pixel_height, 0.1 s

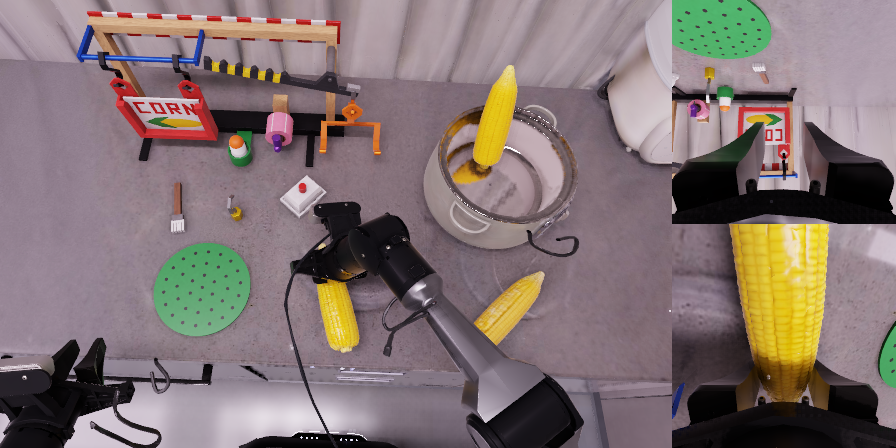R 2 727 232, -29 95 12, -94 -26 -20, 41. L -322 599 78, -7 57 82, -100 -1 -7, 28. Camera 772, 2 91 40, 100 -2 0

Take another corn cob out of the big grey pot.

R328273032498502499459 L085351174500500500501
